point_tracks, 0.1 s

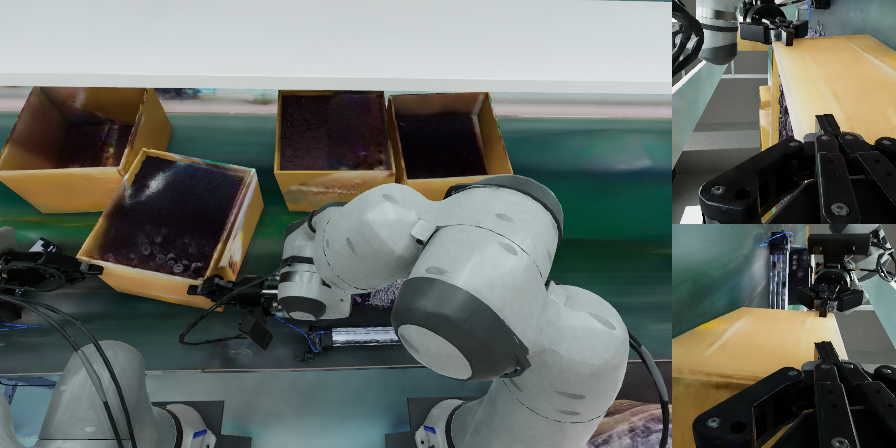R -307 143 827, -99 -2 17, -13 -54 -83, 0. L -526 100 840, 99 4 15, -15 51 85, 1. Camera 942, 3 -50 -87
0: (246.6, 292.9, 0.807)
1: (196.1, 291.9, 0.835)
2: (192.1, 288.2, 0.818)
10: (36.4, 268.6, 0.821)
11: (98.6, 271.6, 0.849)
12: (95.1, 267.7, 0.831)

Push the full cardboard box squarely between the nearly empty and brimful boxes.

0: (249.6, 282.9, 0.814)
1: (199.8, 280.1, 0.844)
2: (195.9, 276.2, 0.827)
10: (39.5, 261.2, 0.826)
11: (101.5, 262.4, 0.854)
12: (98.0, 258.6, 0.836)
